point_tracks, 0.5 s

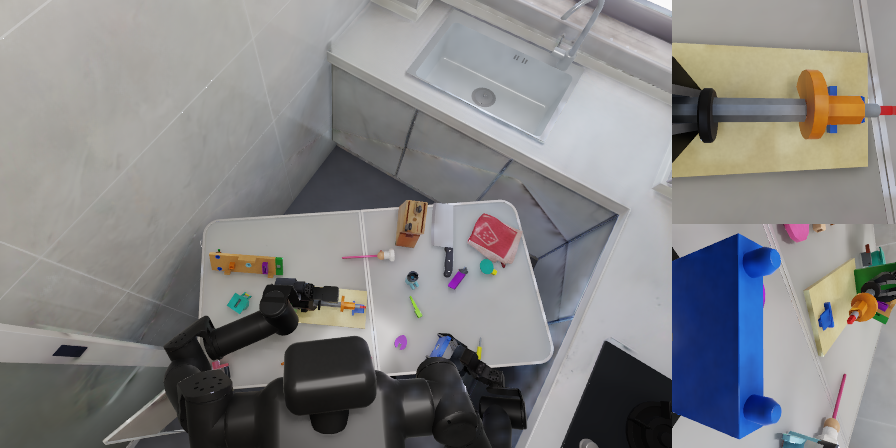R 328 411 1289, -72 -27 63, 55 -79 29, 76. L -78 264 1293, 24 37 90, -9 93 -36, 18. Camera 1373, 0 -35 -93
0: (467.1, 364.4, 1.213)
1: (426.7, 359.1, 1.275)
2: (440.3, 333.9, 1.303)
10: (301.5, 294.9, 1.186)
11: (312.2, 307.9, 1.286)
12: (313.5, 296.5, 1.300)

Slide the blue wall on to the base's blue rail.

0: (459.6, 355.0, 1.189)
1: (419.5, 350.8, 1.250)
2: (430.2, 327.6, 1.276)
10: (300.8, 295.0, 1.186)
11: (311.6, 305.7, 1.290)
12: (312.4, 298.7, 1.298)
